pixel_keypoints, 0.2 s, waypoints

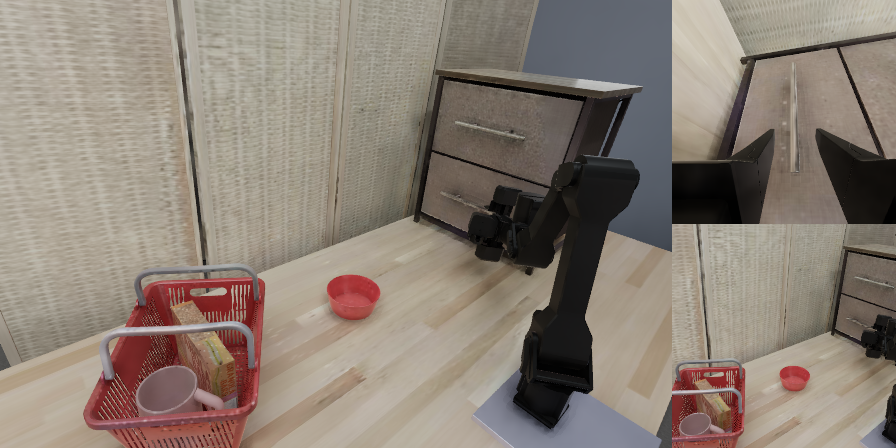R 391 -22 969, -7 -34 94, 18 -93 -32, 38. Camera 536, 6 -89 -45

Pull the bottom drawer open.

R668506525642496520648470523
